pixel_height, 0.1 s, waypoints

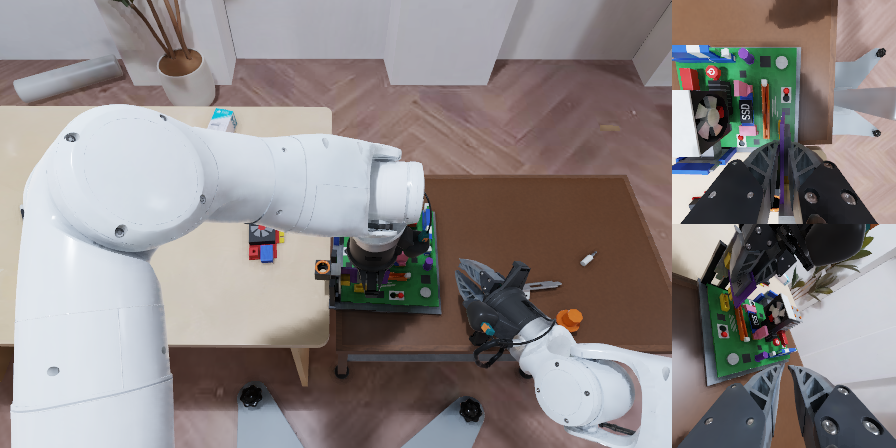R 218 681 318, -38 42 82, 34 -76 55, 13. L 54 709 322, 1 100 0, -6 0 -100, 10. Camera 814, 0 86 51, 100 0 0

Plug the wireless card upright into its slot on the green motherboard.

R467271133500500500501 L367277097500500500490
